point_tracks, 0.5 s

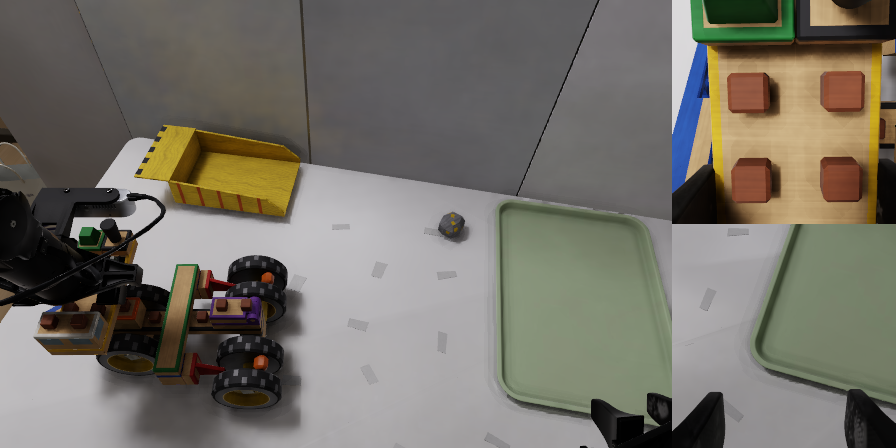R 275 174 472, -7 -12 99, 100 -8 6, 51. L -297 84 612, -1 40 92, 100 -1 2, 63. Camera 693, 0 -62 -78
0: (738.9, 491.4, 0.353)
1: (592.4, 413.0, 0.470)
2: (664.7, 405.4, 0.474)
10: (39.8, 260.7, 0.502)
11: (126.1, 292.8, 0.613)
12: (57.1, 293.8, 0.611)

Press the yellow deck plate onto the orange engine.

0: (739.2, 491.3, 0.353)
1: (592.5, 413.0, 0.470)
2: (664.8, 405.4, 0.474)
10: (48.5, 265.7, 0.511)
11: (115.0, 297.1, 0.621)
12: (80.7, 297.6, 0.621)
